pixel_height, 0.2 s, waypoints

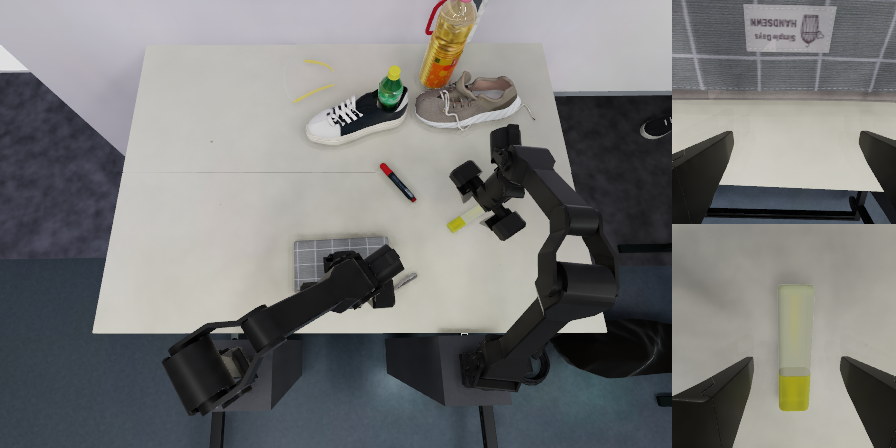R 337 821 295, 0 100 -1, 54 -1 -84, 57. L 33 825 89, 2 100 1, 100 -2 8, 86. Camera 866, 1 95 30, 100 -1 0

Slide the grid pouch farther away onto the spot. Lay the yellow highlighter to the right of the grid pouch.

R471214023500500500501 L347293017500500500500
